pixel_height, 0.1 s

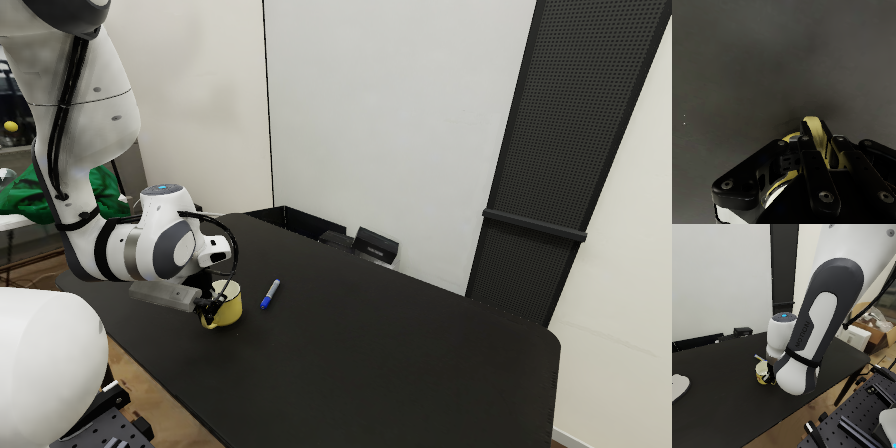R -290 545 613, 4 99 13, -96 0 29, 13. Camera 603, 1 43 91, 100 -3 0

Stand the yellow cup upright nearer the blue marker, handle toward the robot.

R206318060500500500487
